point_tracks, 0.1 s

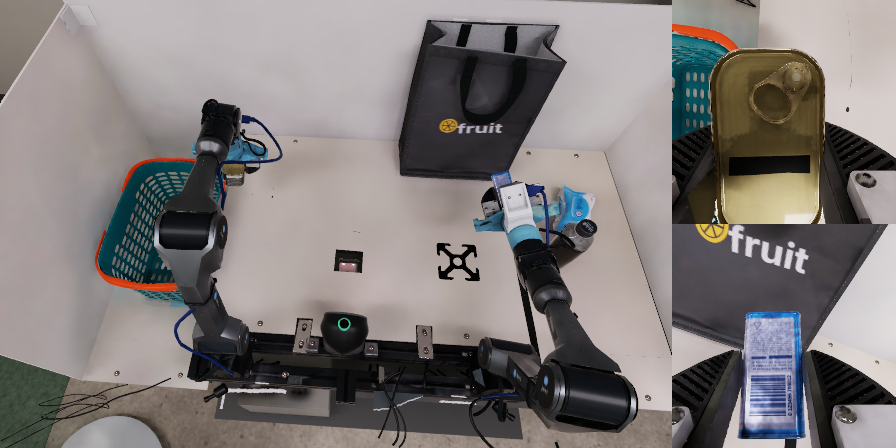R 380 -75 920, 7 -64 76, 93 -24 -29, 40. L -250 -140 1010, -14 24 96, 99 6 13, 54. Camera 1093, 0 -50 -87
0: (519.3, 225.3, 0.829)
1: (491.1, 194.3, 0.929)
2: (518.8, 187.3, 0.912)
10: (229.5, 146.8, 0.895)
11: (249.9, 168.6, 1.015)
12: (219.5, 166.3, 1.005)

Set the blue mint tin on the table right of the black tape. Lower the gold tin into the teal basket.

0: (550.9, 223.3, 0.826)
1: (537.1, 185.1, 0.910)
2: (547.0, 184.9, 0.904)
10: (210.5, 150.7, 0.899)
11: (224.2, 170.8, 1.017)
12: (210.9, 169.2, 1.013)
